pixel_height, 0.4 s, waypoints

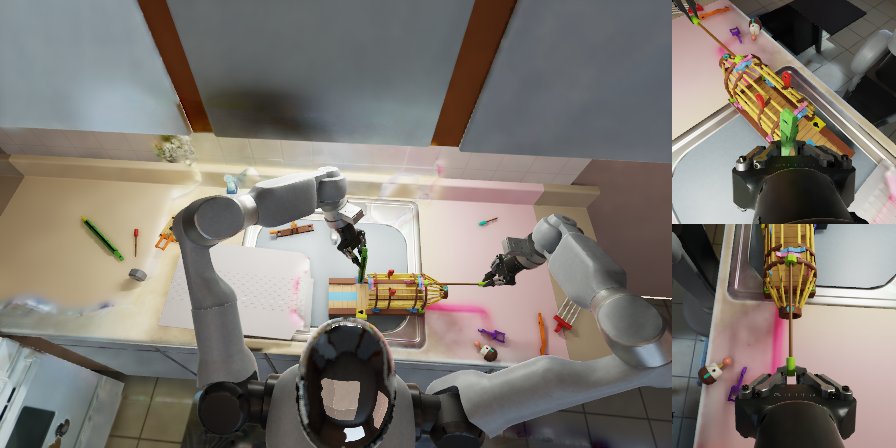R 454 1089 459, -26 96 0, 1 0 100, 13. L 90 1074 512, 37 87 -34, -69 1 -73, 19. Camera 1228, 1 85 52, 100 -1 0

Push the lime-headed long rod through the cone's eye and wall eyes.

R480283141500500500487 L363265155500500500481
